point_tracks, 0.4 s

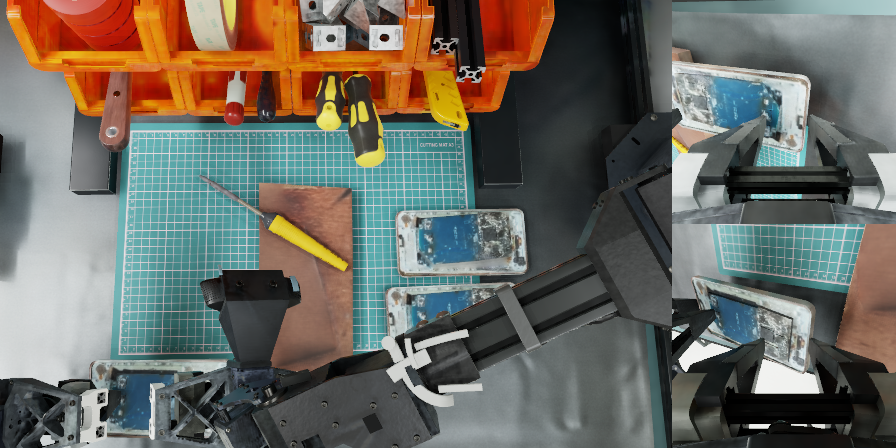R -125 181 579, -43 18 88, 90 4 43, 40. L -261 191 602, 38 14 92, -93 9 37, 39. Camera 689, 3 -18 -98
0: (250.7, 410.2, 0.473)
1: (187.9, 399.6, 0.566)
2: (244.5, 394.0, 0.592)
10: (-8.4, 420.5, 0.492)
11: (75.8, 399.2, 0.613)
12: (117.5, 400.6, 0.591)

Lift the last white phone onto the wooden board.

0: (318.9, 372.7, 0.490)
1: (246.6, 365.6, 0.583)
2: (299.2, 362.7, 0.609)
10: (64.6, 384.8, 0.489)
11: (136.3, 373.3, 0.609)
12: (179.8, 373.4, 0.586)
